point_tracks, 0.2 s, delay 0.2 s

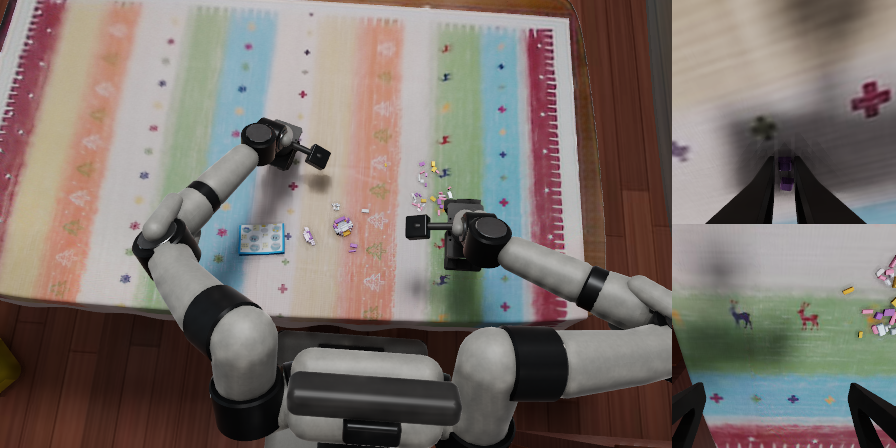R 236 37 1124, 0 29 96, 6 -95 29, 89. L -120 -145 1307, -1 29 96, -36 89 -27, 12. Camera 1221, 0 -29 -96
0: (469.7, 225.3, 1.010)
1: (456.2, 270.3, 1.109)
2: (456.0, 216.6, 1.140)
10: (278.8, 137.4, 1.192)
11: (280.8, 166.4, 1.303)
12: (286.2, 154.3, 1.312)

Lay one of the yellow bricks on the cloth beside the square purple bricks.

10: (258.1, 138.2, 1.133)
11: (257.7, 176.3, 1.238)
12: (272.2, 147.7, 1.258)
